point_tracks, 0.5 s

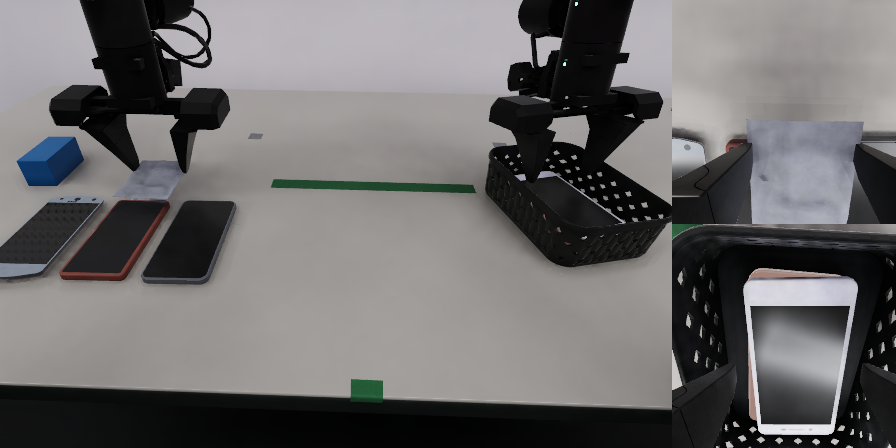R 277 -67 504, 3 88 47, 97 -14 20, 79. L -223 -76 516, -1 78 62, 100 3 -2, 62. Camera 302, 1 -81 -59
0: (586.8, 65.7, 0.448)
1: (526.3, 174.3, 0.494)
2: (595.4, 164.9, 0.515)
10: (130.3, 65.7, 0.442)
11: (191.1, 164.3, 0.515)
12: (126.4, 162.5, 0.517)

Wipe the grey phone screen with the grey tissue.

0: (586.9, 65.5, 0.447)
1: (526.1, 174.2, 0.494)
2: (595.7, 164.8, 0.514)
10: (140.8, 81.8, 0.397)
11: (205.6, 185.3, 0.473)
12: (138.8, 183.8, 0.475)
